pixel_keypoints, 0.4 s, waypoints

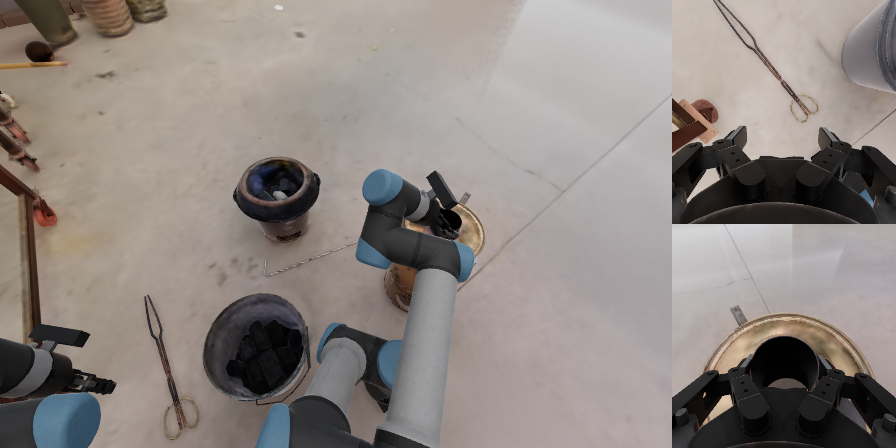R 293 -3 778, 72 25 65, 23 79 -56, 69. L -523 343 632, 1 57 82, 99 11 -9, 85. Camera 1035, 0 -58 -82

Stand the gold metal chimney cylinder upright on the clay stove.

R567396318582405347597424377 L212726500
